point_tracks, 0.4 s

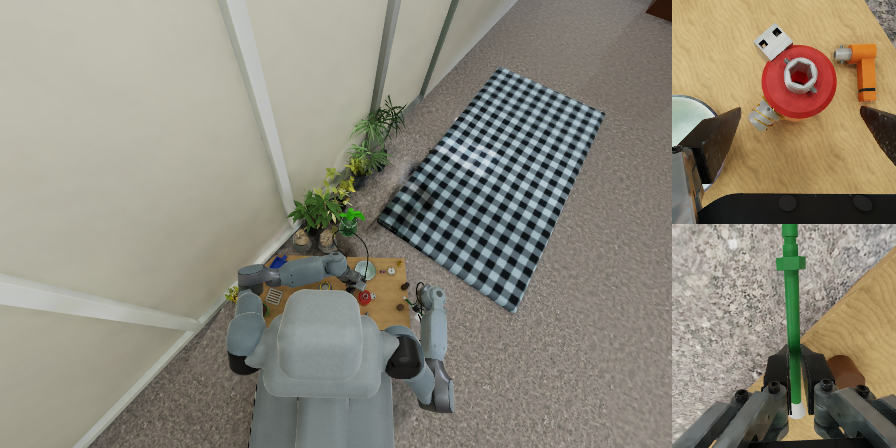R 405 428 1415, -3 40 92, -72 63 -30, 9. L 124 349 1382, 42 59 69, -49 78 -38, 90. Camera 1557, 2 -42 -91
0: (421.1, 303.2, 1.305)
1: (415.5, 304.2, 1.420)
2: (412.0, 308.3, 1.411)
10: (351.5, 282.1, 1.299)
11: (355.5, 302.4, 1.361)
12: (365.3, 283.3, 1.403)

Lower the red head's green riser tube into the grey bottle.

0: (421.2, 303.2, 1.306)
1: (415.1, 305.0, 1.419)
2: (412.6, 307.7, 1.413)
10: (353.8, 285.2, 1.318)
11: (357.6, 305.1, 1.379)
12: (367.3, 286.2, 1.421)
